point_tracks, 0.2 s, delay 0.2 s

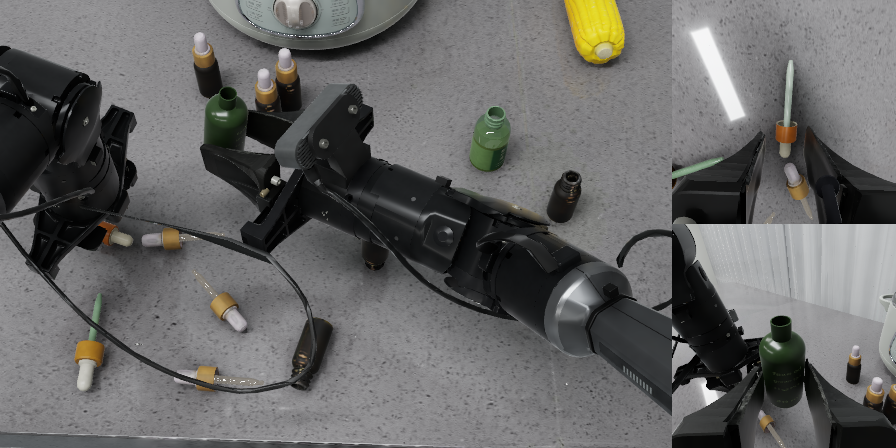R -78 -63 673, -84 -37 39, 54 -68 50, 31. L -203 -2 762, -8 35 93, 36 -86 36, 30. Camera 690, -2 -51 -86
0: (369.2, 198.1, 0.626)
1: (212.7, 162.3, 0.660)
2: (252.8, 119.4, 0.685)
10: (69.7, 162.9, 0.650)
11: (110.7, 196.4, 0.770)
12: (84.5, 246.6, 0.753)

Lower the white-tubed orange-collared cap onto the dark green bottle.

0: (369.3, 198.5, 0.626)
1: (216.8, 158.1, 0.662)
2: (248.9, 123.8, 0.683)
10: (76.2, 173.6, 0.666)
11: (115.3, 203.4, 0.787)
12: (90.9, 252.4, 0.770)
